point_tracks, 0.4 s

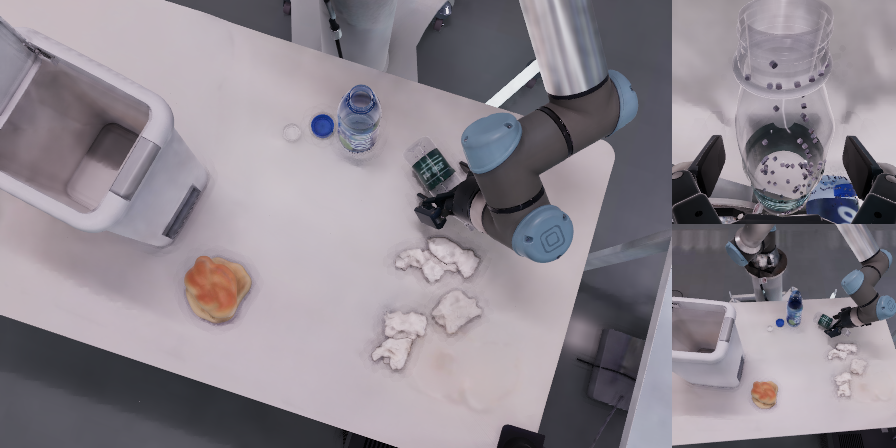R 178 -71 1117, -30 -28 91, -81 58 -9, 86. Camera 1116, 0 -15 -99
0: (476.2, 199.8, 1.008)
1: (466.1, 164.1, 1.122)
2: (416.1, 200.5, 1.113)

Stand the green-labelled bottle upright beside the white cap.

0: (476.4, 200.0, 1.009)
1: (456.5, 170.9, 1.121)
2: (425.5, 193.8, 1.116)
